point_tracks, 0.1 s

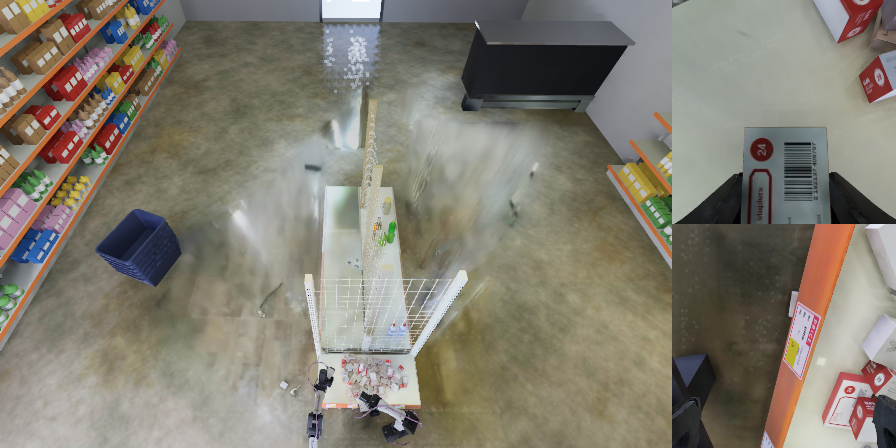R 253 1283 2266, 2 59 81, -21 -79 58, 78. L -50 1144 2434, 29 8 95, 88 38 -30, 35. Camera 2831, 0 -61 -79
0: (373.3, 404.5, 2.170)
1: (373.9, 414.9, 2.238)
2: (370.1, 399.2, 2.295)
10: (324.2, 382.0, 2.320)
11: (332.6, 377.7, 2.426)
12: (326.2, 373.9, 2.442)

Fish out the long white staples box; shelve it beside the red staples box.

0: (369.2, 410.2, 2.185)
1: (374.4, 417.9, 2.260)
2: (366.7, 404.3, 2.311)
10: (323.7, 377.4, 2.360)
11: (330.5, 371.9, 2.470)
12: (328.3, 370.5, 2.476)
